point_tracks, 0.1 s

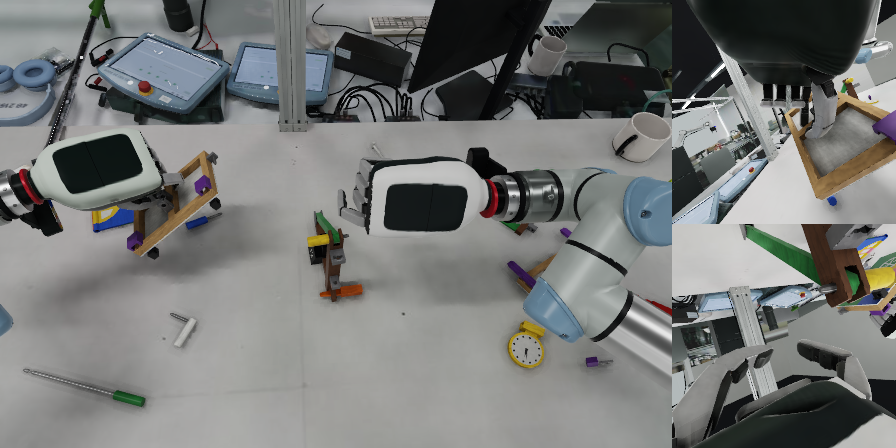R 23 -53 703, -61 -35 71, -79 25 -55, 26, tips 24 109 203, 29 147 205, 11 102 144, -14 105 142, -31 108 141. L -297 -59 784, 30 11 95, 79 -58 -18, 13, tips -28 104 208, -30 132 208, -15 98 148, 10 103 143, 26 109 141. Camera 804, 4 -52 -85
0: (403.6, 216.4, 0.618)
1: (361.1, 188.2, 0.716)
2: (339.2, 194.2, 0.691)
3: (0.024, 0.109, 0.203)
4: (0.029, 0.147, 0.205)
5: (0.011, 0.102, 0.144)
6: (-0.014, 0.105, 0.142)
7: (-0.031, 0.108, 0.141)
10: (120.4, 177.6, 0.670)
11: (178.1, 186.0, 0.781)
12: (164.7, 197.0, 0.787)
13: (-0.028, 0.104, 0.208)
14: (-0.030, 0.132, 0.208)
15: (-0.015, 0.098, 0.148)
16: (0.010, 0.103, 0.143)
17: (0.026, 0.109, 0.141)

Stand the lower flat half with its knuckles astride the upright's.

0: (352.9, 196.8, 0.597)
1: (318.7, 175.4, 0.701)
2: (291.1, 176.5, 0.669)
3: (0.024, 0.110, 0.202)
10: (115.4, 157.2, 0.654)
11: (176.2, 164.9, 0.763)
12: (170.3, 174.0, 0.767)
13: (-0.028, 0.103, 0.208)
17: (0.026, 0.109, 0.140)
